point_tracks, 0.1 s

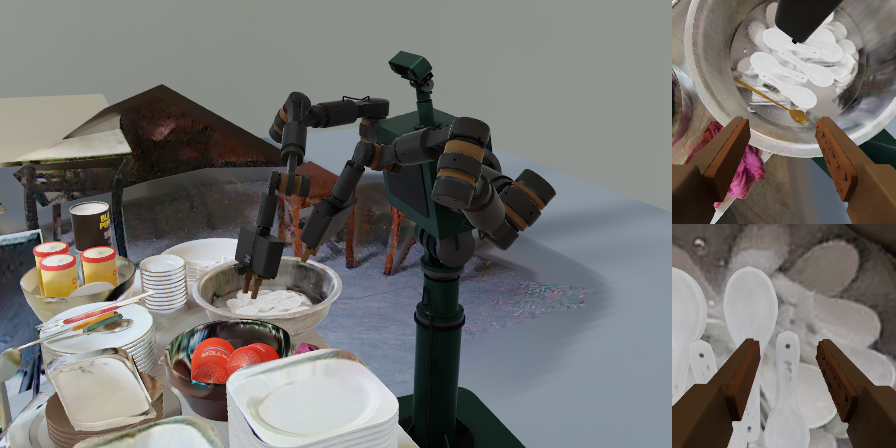R -210 165 1746, -22 96 17, -61 -27 75, 31. L -58 68 1606, -41 77 49, 44 -31 84, 36. Base. Camera 834, 0 -94 -34
0: (260.1, 244.4, 1.726)
1: (255.6, 294.9, 1.727)
2: (244.8, 287.8, 1.765)
10: (331.7, 212.6, 1.547)
11: (315.9, 249.7, 1.630)
12: (304.3, 258.4, 1.583)
base: (0.000, 0.000, 0.000)

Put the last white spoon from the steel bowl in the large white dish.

0: (260.4, 248.6, 1.730)
1: (256.1, 298.9, 1.731)
2: (245.2, 291.8, 1.770)
10: (331.6, 212.6, 1.547)
11: (315.8, 249.7, 1.630)
12: (304.3, 258.3, 1.583)
